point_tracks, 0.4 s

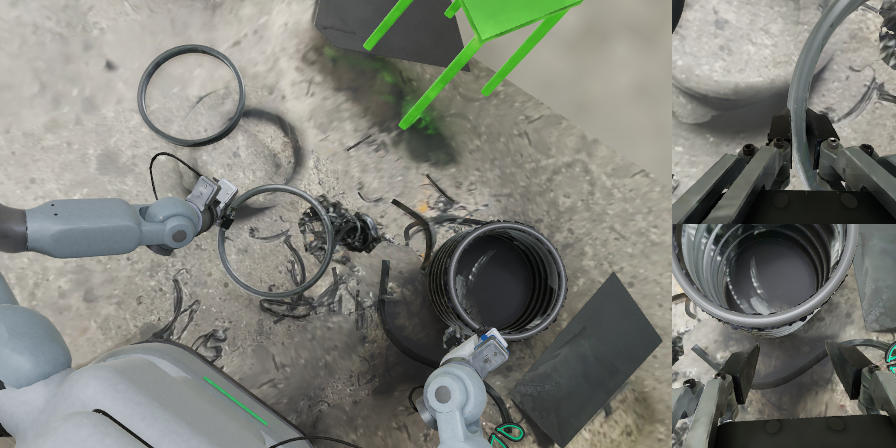R 268 234 1294, 28 -11 95, 64 76 -10, 61. L -238 -37 1487, 23 -12 97, 81 57 -12, 12. Camera 1563, 0 -14 -99
0: (465.1, 359.7, 1.179)
1: (457.0, 325.5, 1.298)
2: (484.1, 357.1, 1.290)
10: (210.8, 213.5, 1.371)
11: (237.9, 212.0, 1.485)
12: (226.9, 204.1, 1.489)

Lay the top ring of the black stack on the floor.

0: (517.0, 349.8, 1.182)
1: (508.1, 315.7, 1.299)
2: (533.7, 348.9, 1.290)
10: (183.0, 175.3, 1.384)
11: (208.6, 173.7, 1.499)
12: (201.3, 169.6, 1.501)
